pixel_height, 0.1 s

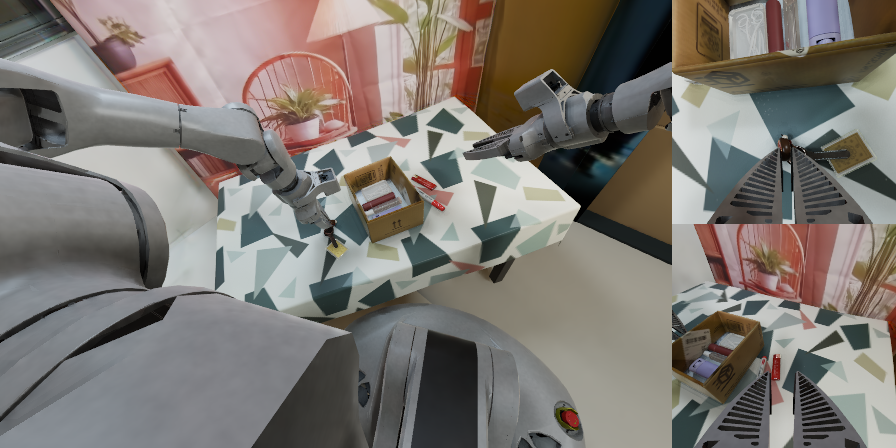R 234 470 529, -49 64 58, 76 0 64, 30. L -162 609 483, 12 97 23, 25 20 -95, 12. Base. Head 25 54. Camera 643, -17 78 60, 98 22 0

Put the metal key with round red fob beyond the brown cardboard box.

R474150173500500500499 L327222036500500500494 B500500500 E500500
